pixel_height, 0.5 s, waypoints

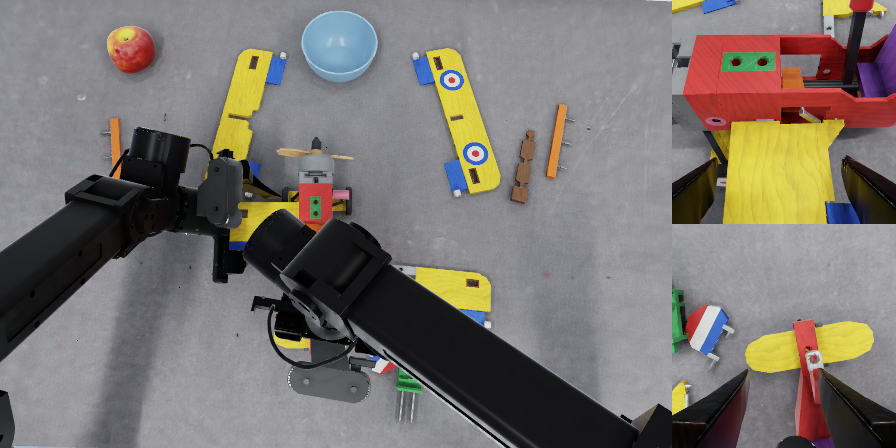R -6 657 90, -3 100 -8, -98 -2 18, 43. L -86 698 242, 76 64 10, -1 18 -98, 72. Camera 766, 0 95 32, 100 0 0

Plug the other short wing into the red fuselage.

R359316120494537506534 L260217118491474506501
